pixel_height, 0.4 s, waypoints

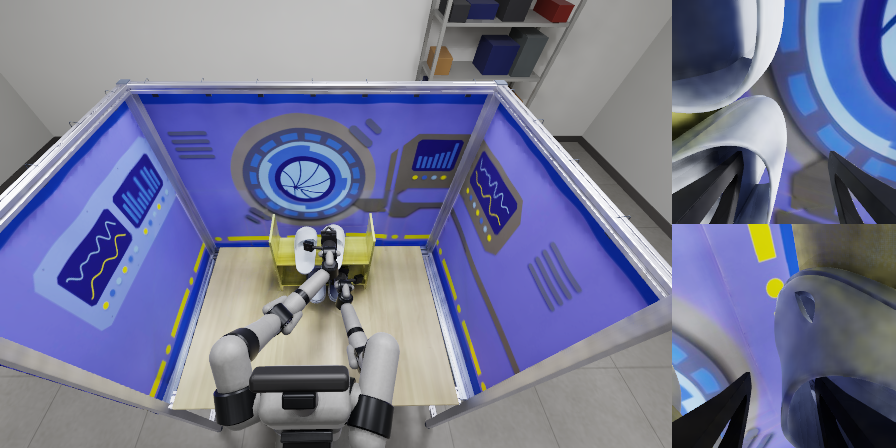R 19 1192 751, -10 33 94, -22 91 -35, 44. L -24 1022 809, -4 32 95, -2 -95 32, 59. Camera 1310, 1 76 65, 100 -1 0

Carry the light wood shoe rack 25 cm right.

R338266122500500500501 L329237288500500500501
